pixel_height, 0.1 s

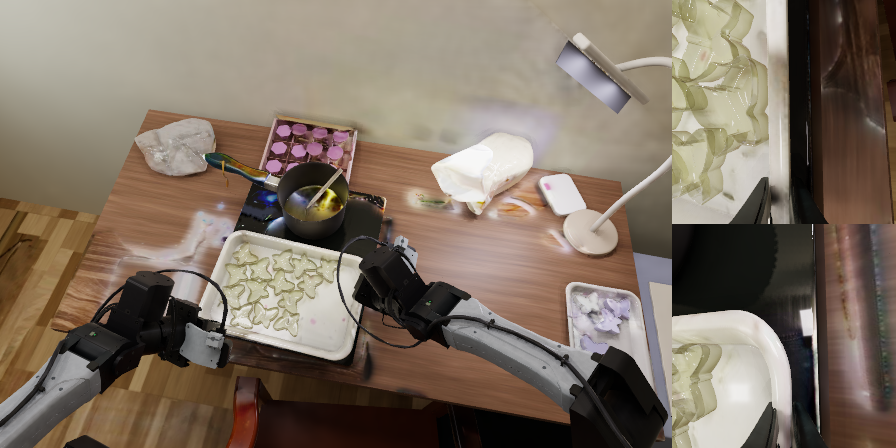R 77 822 333, -32 79 52, 85 49 -22, 9. L -207 822 246, 49 80 34, -21 49 -85, 11. Camera 913, 2 87 49, 100 -2 0

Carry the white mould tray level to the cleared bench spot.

R365284095500499501491 L213326094501500500489
